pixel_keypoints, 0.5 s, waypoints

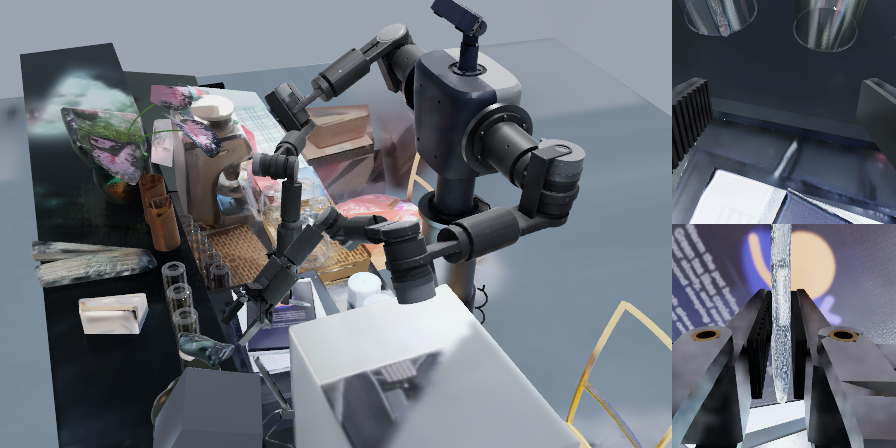R -124 182 1865, -7 93 36, 29 -32 90, 10. L -233 244 1679, -63 77 1, -55 -46 70, 74. Camera 1382, 0 -83 -56

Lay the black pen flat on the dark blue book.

R453543500446617490456600509 L430601500387644501407681499
